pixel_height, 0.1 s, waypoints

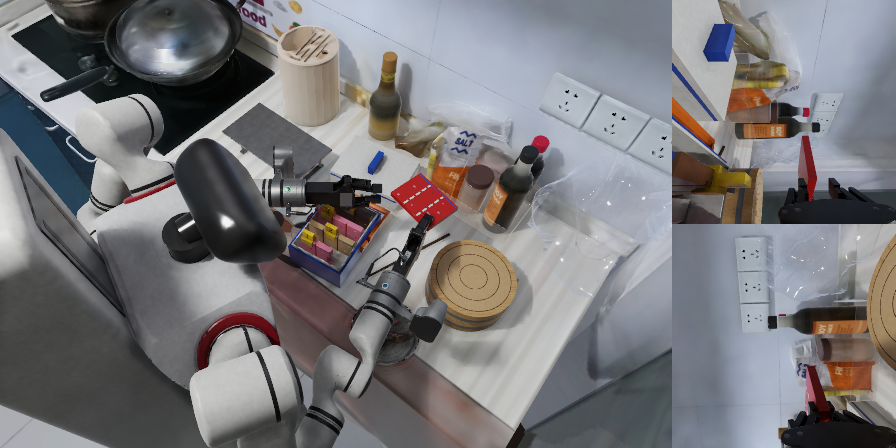R 169 799 510, 48 0 88, 0 100 0, 12. L 73 799 578, 100 0 -1, 0 -100 0, 30. Camera 978, 0 84 54, 100 0 0

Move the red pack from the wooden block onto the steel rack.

R427222179500500500488 L375194180501500500501
